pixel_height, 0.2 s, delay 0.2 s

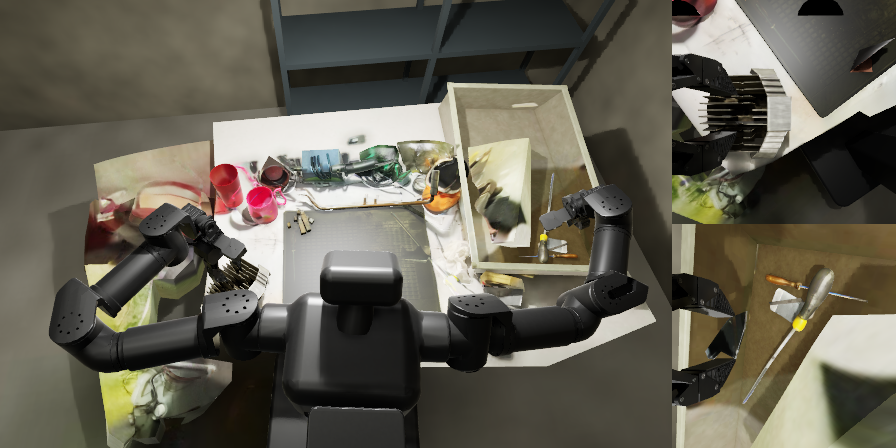R 781 1115 638, 40 87 30, -35 -15 92, 55. L -315 1102 435, 10 99 -8, -55 -1 -83, 49. Camera 1275, 0 88 47, 100 0 0

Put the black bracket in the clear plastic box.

R570230074509516507470 L230270173500500500500
